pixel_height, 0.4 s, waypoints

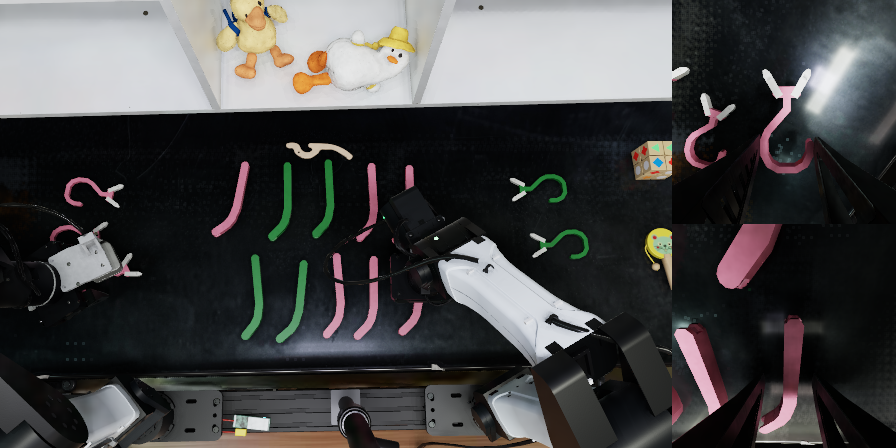R 138 874 119, 0 100 -2, 100 0 0, 41. L -351 844 118, 30 94 14, 47 -2 -88, 46. Camera 891, 1 97 24, 100 -1 0

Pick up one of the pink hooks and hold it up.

R418286017500500500499 L125266049501478500454
